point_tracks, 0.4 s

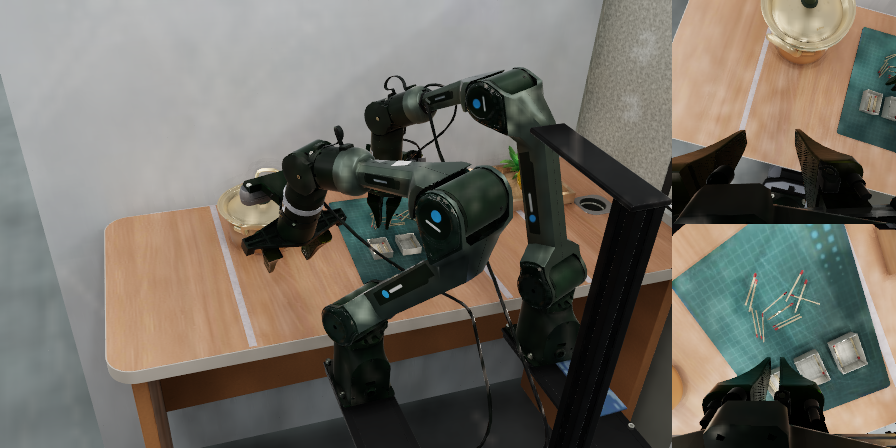R 92 -6 1290, -1 83 55, 96 16 -21, 9. L -76 52 1068, -20 59 78, 85 -28 44, 60. Camera 734, 0 -84 -54
0: (387.2, 165.8, 1.224)
1: (376.4, 219.8, 1.294)
2: (391.3, 222.2, 1.287)
10: (300.2, 210.5, 0.974)
11: (309.9, 249.1, 1.085)
12: (265.2, 264.3, 1.050)

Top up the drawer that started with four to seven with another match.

0: (390.0, 156.6, 1.248)
1: (379.2, 208.3, 1.322)
2: (391.2, 213.3, 1.309)
10: (300.2, 210.4, 0.974)
11: (310.0, 249.0, 1.085)
12: (265.2, 264.2, 1.050)
